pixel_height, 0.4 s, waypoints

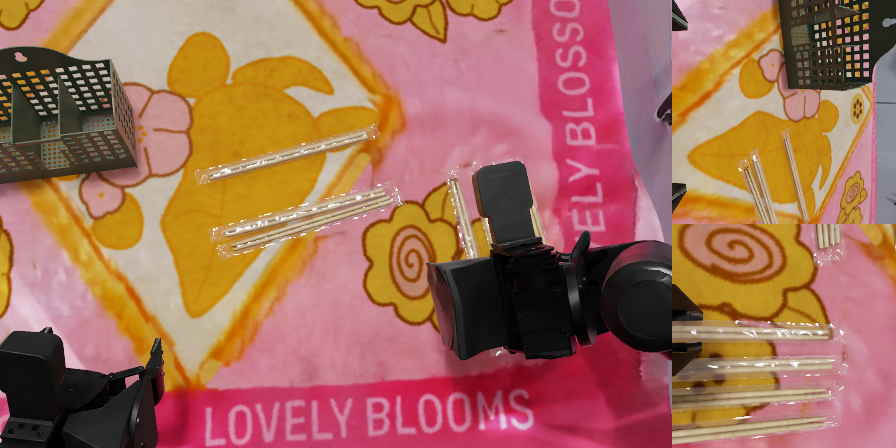R 168 933 215, -7 95 32, 98 0 21, 15. L -235 859 142, 10 61 79, 99 -3 -11, 105. Camera 952, 0 96 29, 100 0 0

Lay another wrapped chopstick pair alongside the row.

R482273039500497500499
